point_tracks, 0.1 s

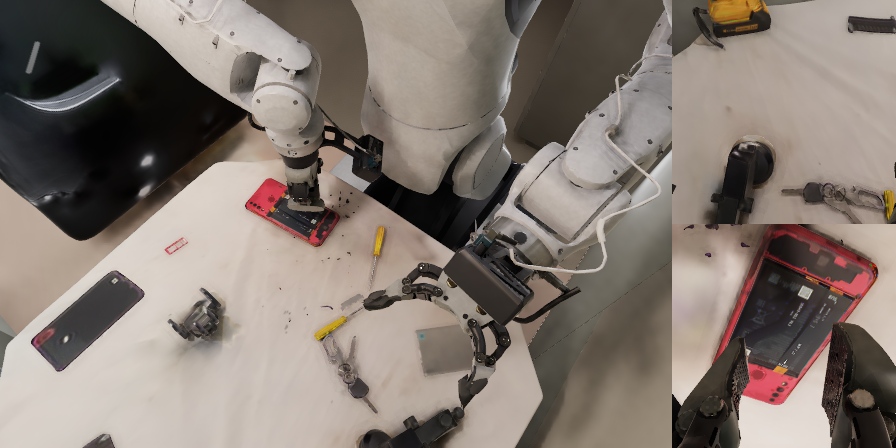R -44 -46 783, 9 52 85, -10 86 -51, 42. L 74 138 474, -72 69 -9, -66 -64 40, 120. Camera 717, -1 -52 -86
0: (299.4, 151.5, 0.681)
1: (312.7, 182.5, 0.799)
2: (308.1, 212.4, 0.767)
10: (487.8, 276.7, 0.485)
11: (361.5, 309.2, 0.502)
12: (459.5, 411.9, 0.446)

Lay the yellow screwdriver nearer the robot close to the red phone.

0: (305.7, 155.9, 0.677)
1: (317.0, 186.4, 0.795)
2: (318.7, 215.6, 0.764)
